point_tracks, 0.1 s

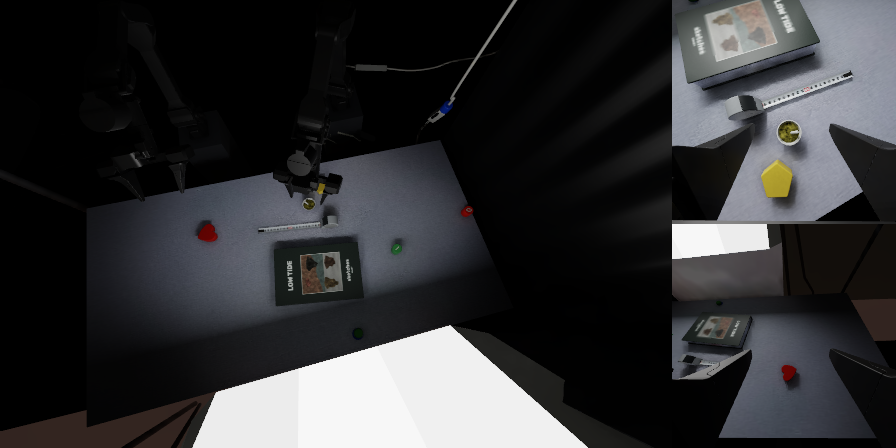R -398 -72 688, 18 90 40, -98 21 -4, 86. L -86 -78 891, -12 72 69, -97 -24 8, 86. Camera 914, 0 -28 -96
0: (138.0, 138.9, 0.640)
1: (184.5, 187.3, 0.690)
2: (138.0, 197.1, 0.686)
10: (309.5, 162.5, 0.809)
11: (289.7, 193.2, 0.895)
12: (324.3, 201.6, 0.887)

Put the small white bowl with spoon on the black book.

10: (309.8, 163.3, 0.811)
11: (290.7, 194.0, 0.897)
12: (323.8, 202.1, 0.890)
